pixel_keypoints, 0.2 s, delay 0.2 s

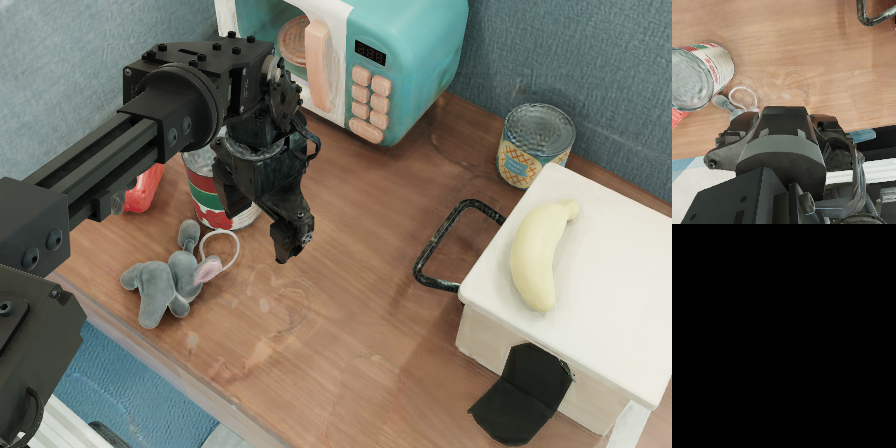R -55 0 598, -1 58 81, 68 60 -42, 48. Camera 597, 0 -57 -82

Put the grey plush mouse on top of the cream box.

R325393591326496578376583575
